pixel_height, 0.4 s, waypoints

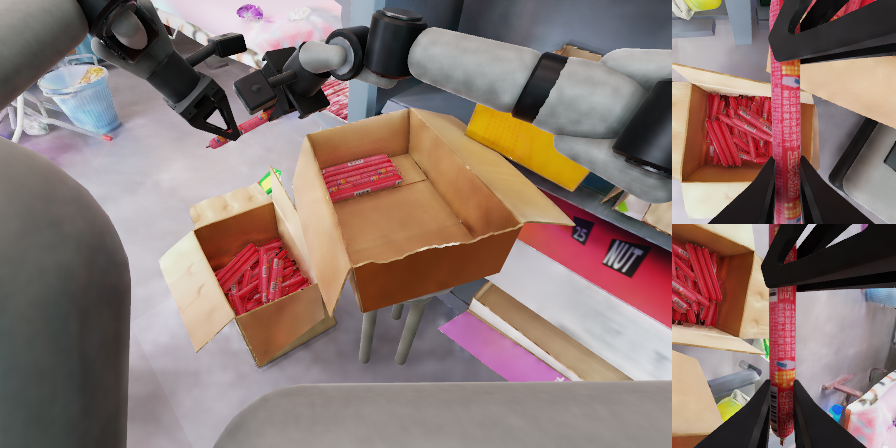R -109 271 520, -61 73 31, -54 -67 52, 14. L -171 284 479, 48 86 17, 58 -17 -80, 14. Base. Camera 864, 0 72 69, 100 0 0

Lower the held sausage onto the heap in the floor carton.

R272113591500500500518 L231134577499499500492
